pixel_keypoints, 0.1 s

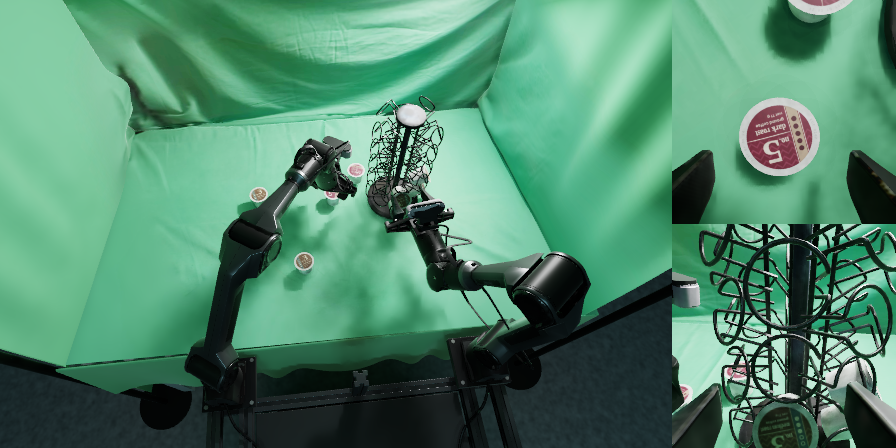R 175 -61 963, -23 -76 60, 97 -21 11, 67. L -14 -94 1100, 12 28 95, 89 40 -22, 73. Camera 991, -1 -49 -87

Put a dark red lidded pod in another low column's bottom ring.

R591521501558467501588458500 L490423513512460511480438513
